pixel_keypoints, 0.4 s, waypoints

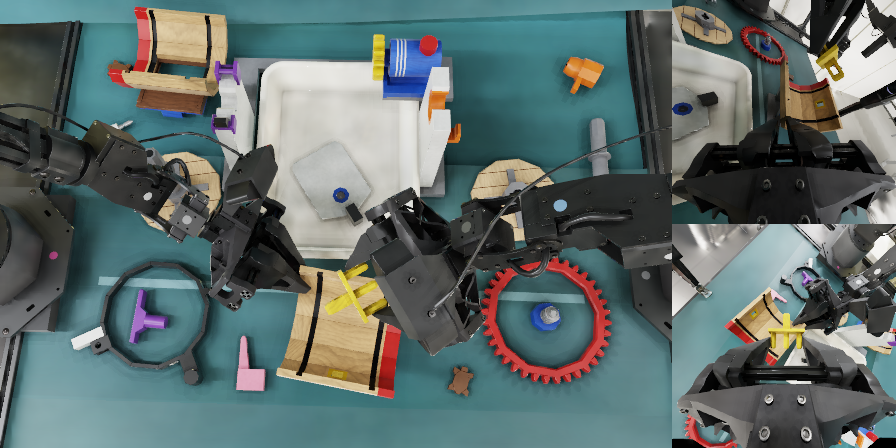R 36 66 625, -64 34 69, -49 -87 -2, 52. L -39 69 720, 81 52 27, -17 65 -74, 8. Camera 785, -1 -30 -95

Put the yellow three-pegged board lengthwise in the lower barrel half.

R560552512535644534491596535 L384509500467593504469576496
